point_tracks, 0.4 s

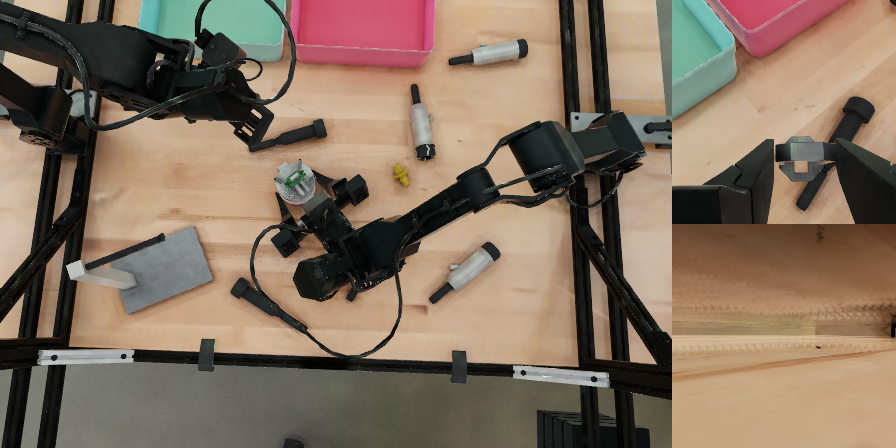R -66 -63 886, -58 -70 43, -80 59 -11, 64. L -137 -198 777, 41 -26 88, 75 64 -16, 28. Camera 884, 0 -20 -98
0: (338.2, 236.7, 0.835)
1: (317.1, 172.8, 0.891)
2: (277.5, 201.6, 0.881)
10: (192.7, 94.6, 0.672)
11: (256.3, 101.2, 0.774)
12: (233.1, 82.2, 0.781)

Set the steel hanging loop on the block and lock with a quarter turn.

0: (338.3, 236.7, 0.835)
1: (307.5, 179.7, 0.888)
2: (287.4, 194.4, 0.883)
10: (218.3, 187.7, 0.667)
11: (274.3, 182.3, 0.771)
12: (266.0, 172.3, 0.774)
